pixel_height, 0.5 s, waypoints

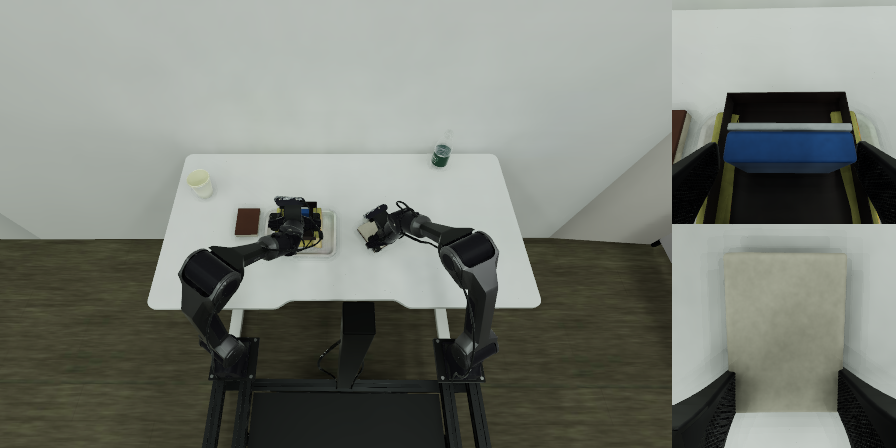R 154 1016 518, -12 97 20, 85 0 53, 64. L -114 923 556, 1 68 73, 100 -1 0, 99. Camera 1033, 1 87 50, 100 -1 0

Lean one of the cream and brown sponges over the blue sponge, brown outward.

R381240026500500500459 L297216120501500501501
